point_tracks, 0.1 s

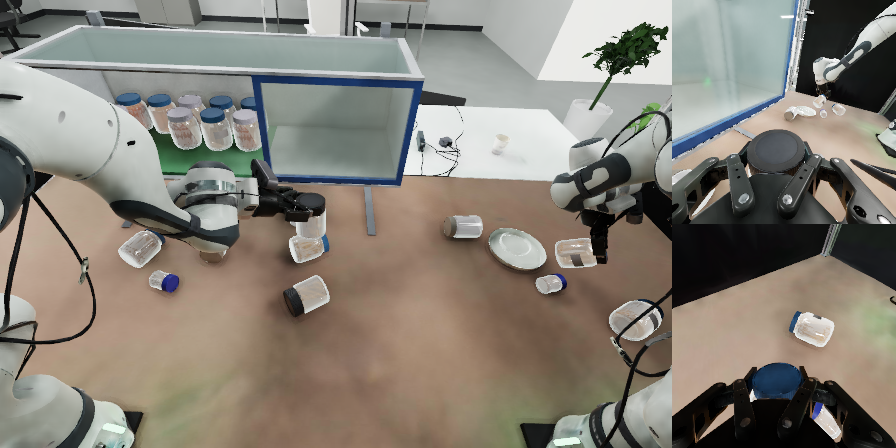R 781 88 929, 40 85 34, -58 52 -63, 70. L -60 -54 862, 87 0 50, 42 54 -73, 80. Camera 822, 3 -71 -71
0: (597.7, 218.9, 0.888)
1: (603.0, 245.4, 0.957)
2: (601.7, 263.2, 0.901)
10: (271.3, 202.4, 0.802)
11: (321.1, 213.5, 0.826)
12: (307.5, 195.3, 0.899)

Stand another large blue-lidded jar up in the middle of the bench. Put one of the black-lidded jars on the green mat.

0: (580.5, 204.9, 0.873)
1: (592.4, 229.3, 0.936)
2: (592.4, 246.4, 0.890)
10: (246.5, 192.1, 0.755)
11: (299.2, 198.8, 0.789)
12: (286.7, 187.0, 0.850)
